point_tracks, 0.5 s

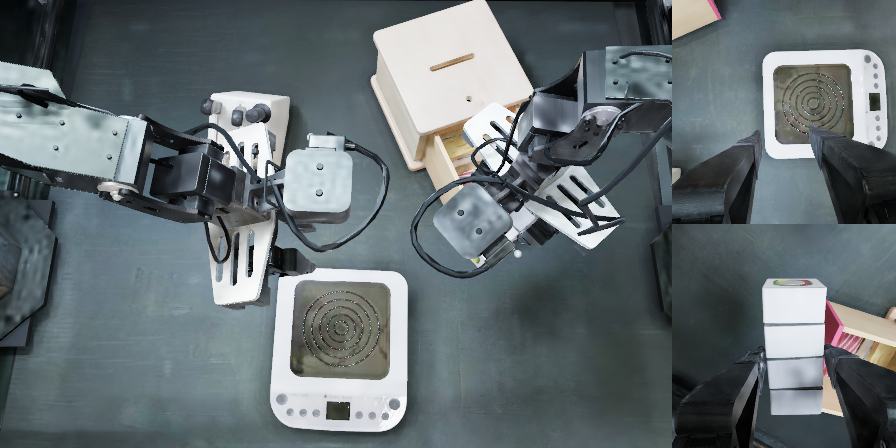R 172 -6 647, -7 40 91, -64 -72 27, 37. L -28 20 607, 53 30 80, -1 94 -34, 32. Camera 777, -1 -34 -94
0: (553.1, 158.9, 0.537)
1: (528.4, 238.8, 0.639)
2: (488.4, 198.2, 0.654)
10: (219.9, 204.8, 0.511)
11: (305.0, 272.2, 0.598)
12: (306.3, 220.0, 0.616)

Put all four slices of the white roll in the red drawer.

0: (542.3, 63.6, 0.579)
1: (512.7, 135.8, 0.688)
2: (505.0, 120.0, 0.695)
10: (225.9, 214.8, 0.524)
11: (304.6, 280.0, 0.613)
12: (306.0, 228.9, 0.631)
